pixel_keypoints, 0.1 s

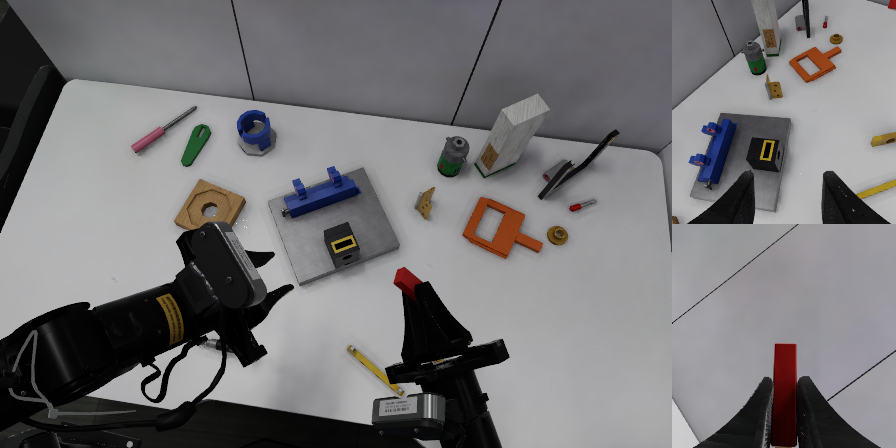R 87 79 542, -31 -93 19, 62 -35 -70, 12. L -70 57 561, 61 -19 77, 52 83 -20, 35. Camera 870, 0 -38 -92

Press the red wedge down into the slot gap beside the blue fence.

R624781495580613481593607496 L362622490470604481438544499
